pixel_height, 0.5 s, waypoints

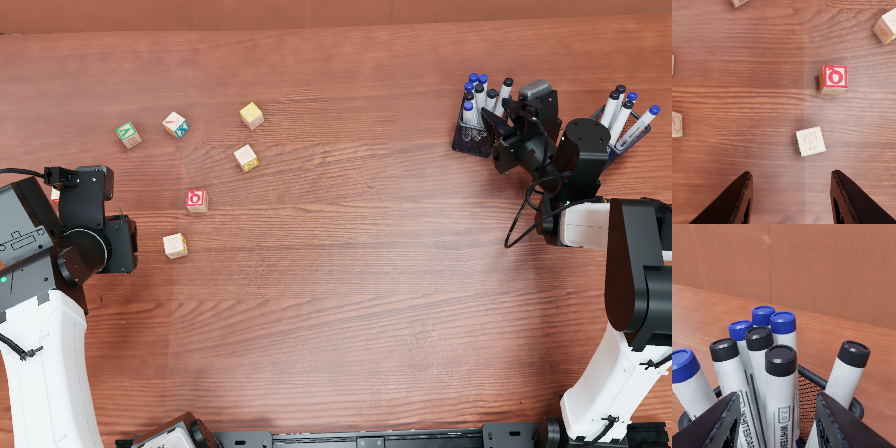R 233 785 479, -42 27 87, 90 2 43, 36. L -320 712 259, -1 83 56, 100 -1 2, 36. Camera 896, -3 94 35, 100 3 0

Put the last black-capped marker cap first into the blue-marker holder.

R538097230501501495500 L117230185500500500501
